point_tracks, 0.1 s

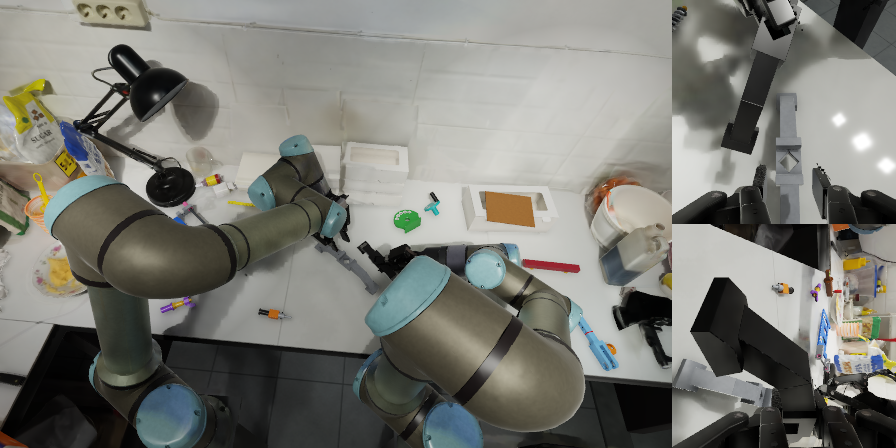R 121 103 1026, -88 7 47, -41 -59 -69, 25. L 10 51 1104, 35 76 55, -68 61 -41, 40. Camera 1053, 2 -56 -83
0: (428.4, 262.4, 0.970)
1: (385.4, 268.1, 1.042)
2: (379.6, 259.0, 1.010)
10: (323.7, 208.8, 1.038)
11: (332.1, 249.3, 1.092)
12: (346.7, 235.7, 1.116)

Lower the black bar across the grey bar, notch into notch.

0: (428.4, 262.2, 0.970)
1: (383.8, 265.4, 1.033)
2: (381.2, 261.4, 1.019)
10: (340.2, 208.2, 0.940)
11: (349.1, 245.9, 1.017)
12: (367.0, 231.3, 1.025)
